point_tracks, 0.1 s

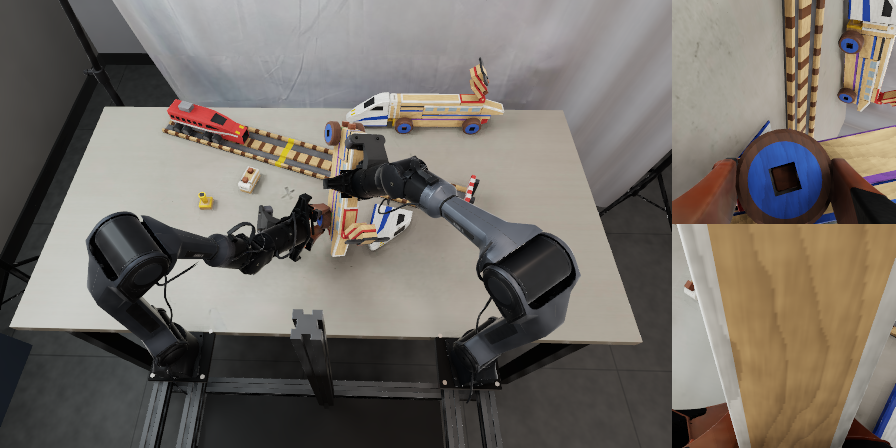R 26 -83 880, -40 -2 92, 92 -4 40, 31. L -36 -13 936, 61 -32 72, 19 -83 -53, 51. Camera 903, -2 -50 -86
0: (375.3, 180.9, 0.770)
1: (337.2, 185.2, 0.869)
2: (358.8, 185.0, 0.890)
10: (283.2, 236.6, 0.849)
11: (323.1, 205.3, 0.917)
12: (317.7, 231.2, 0.955)

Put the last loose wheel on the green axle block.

0: (374.6, 181.5, 0.770)
1: (340.2, 185.5, 0.873)
2: (356.1, 185.2, 0.888)
10: (282.9, 236.4, 0.850)
11: (322.5, 206.7, 0.919)
12: (318.0, 229.0, 0.952)
